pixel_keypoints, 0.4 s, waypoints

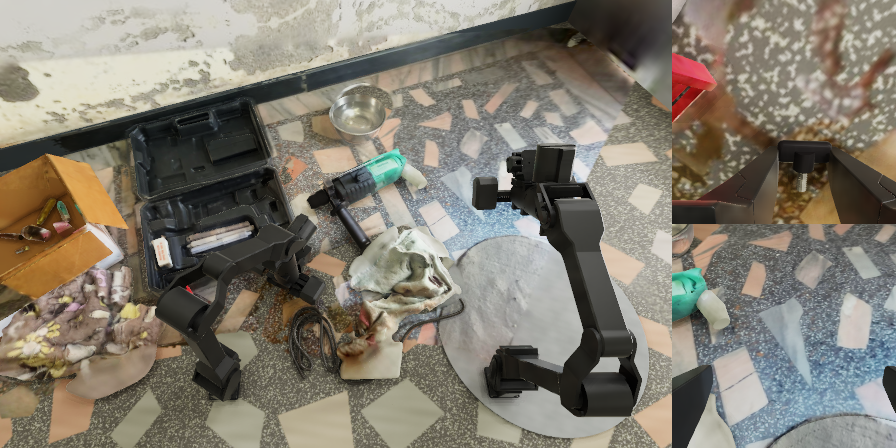R 364 -82 834, 3 -30 95, 100 -3 -4, 86. L -116 167 1015, 2 54 84, 87 40 -28, 21. Camera 965, -2 -52 -86

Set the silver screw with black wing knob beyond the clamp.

R696462500 L444543426457583435445574433
